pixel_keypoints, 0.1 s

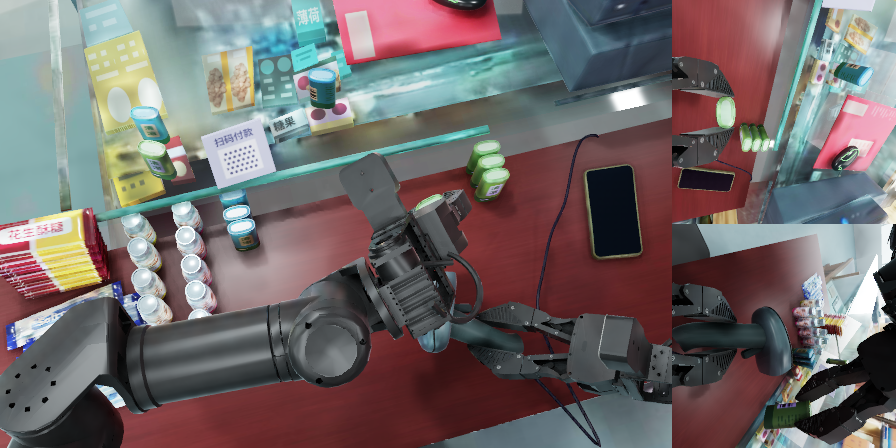R 189 144 896, -80 -6 60, 30 -90 32, 34. L 125 -17 891, 21 -22 95, 85 -44 -29, 39. Camera 1014, 0 -36 -93

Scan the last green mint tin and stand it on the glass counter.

R732678501639677509641655496 L578485501594455508580463495
